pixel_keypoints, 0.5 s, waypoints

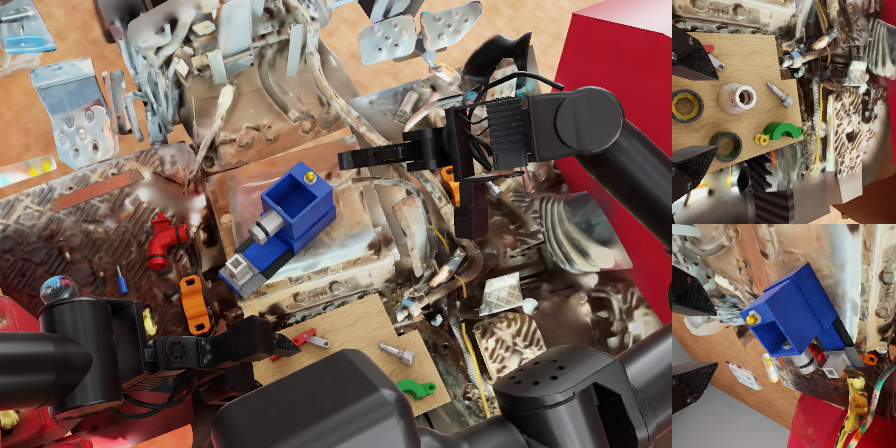R 27 -97 979, -77 4 64, -62 17 -76, 42. L -59 223 962, 64 22 73, 19 88 -43, 61. Camera 1167, 0 -44 -90

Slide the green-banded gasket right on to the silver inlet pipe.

R585391500529401498506407502 L441755592494819570501746566
